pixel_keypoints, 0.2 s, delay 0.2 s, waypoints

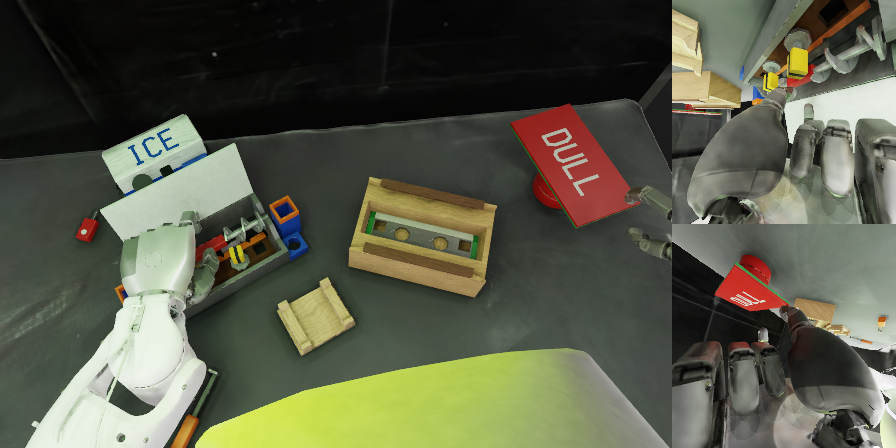R 409 -11 727, -32 -21 92, 25 92 30, 36, tips -49 -71 200, -46 -116 199, -25 -78 96, -5 -80 91, 14 -87 81. L -193 26 769, 7 -11 99, -48 -88 -7, 25, tips -46 78 195, -45 111 195, -26 76 99, -5 79 94, 13 84 83. Camera 784, 0 -44 -90

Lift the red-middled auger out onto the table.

R872518500796457499799518501t500499500i500501500 L339552515362513513376550512t499499500r500500500
